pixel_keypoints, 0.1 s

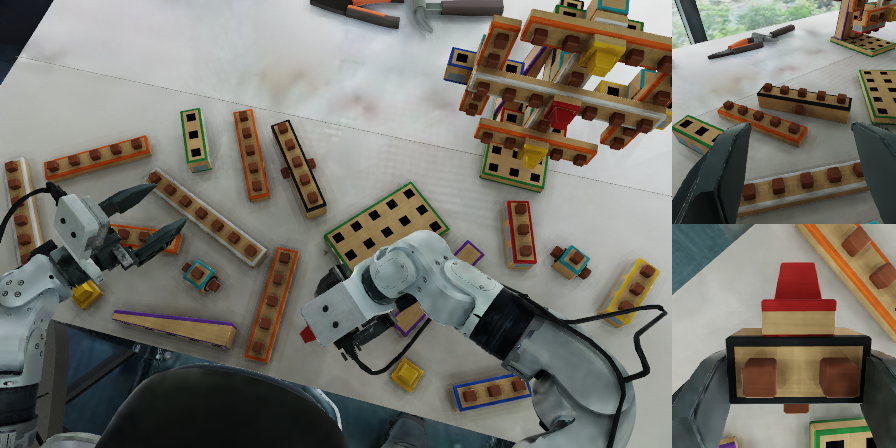R -2 120 635, -47 48 74, -54 -82 19, 63. L -210 -21 600, 72 -57 40, 67 71 -21, 56. Camera 687, 0 -38 -92

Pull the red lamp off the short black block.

R556573493496641490482596471 L250577519360535499331463493
